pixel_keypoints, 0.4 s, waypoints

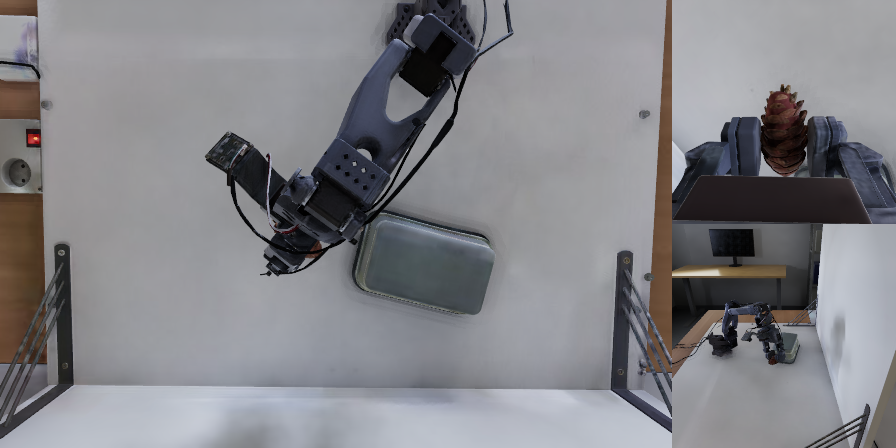R -42 16 538, -20 15 97, 60 -76 24, 33. Camera 618, 1 7 -100

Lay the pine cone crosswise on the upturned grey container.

R589522416547592427554550426
